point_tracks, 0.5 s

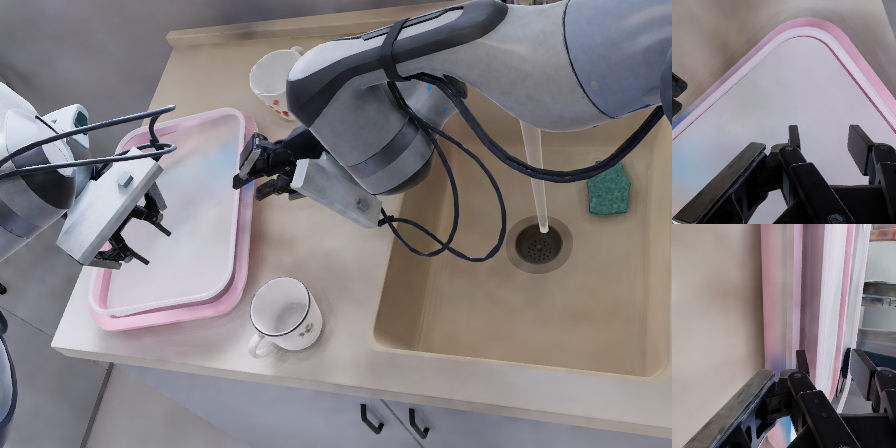R -119 -53 1031, -72 34 60, -69 -35 -63, 38. L -242 25 965, 39 44 81, -58 80 -16, 42. Camera 856, -31 -49 -81
0: (311.3, 152.0, 0.959)
1: (266.6, 194.3, 1.049)
2: (234.9, 178.3, 1.012)
10: (91.3, 200.4, 0.868)
11: (136.5, 262.6, 0.960)
12: (165.9, 224.3, 0.970)

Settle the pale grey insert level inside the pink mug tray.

0: (317.1, 157.6, 0.967)
1: (263.7, 194.3, 1.052)
2: (233.0, 173.0, 1.007)
10: (51.1, 168.8, 0.933)
11: (112.2, 232.6, 1.008)
12: (128.3, 192.7, 1.032)
